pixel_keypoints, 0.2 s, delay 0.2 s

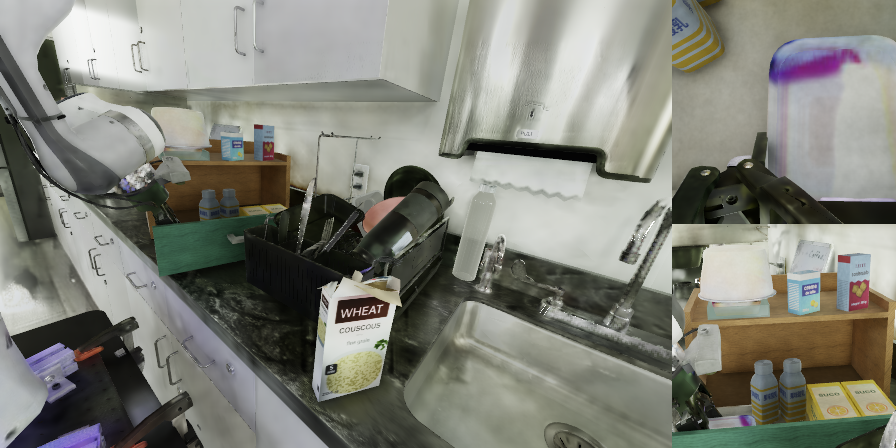R -397 33 695, 22 72 66, 58 45 -68, 81. Camera 352, 9 -94 -32

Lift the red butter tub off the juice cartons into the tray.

R322477528349519506353537547
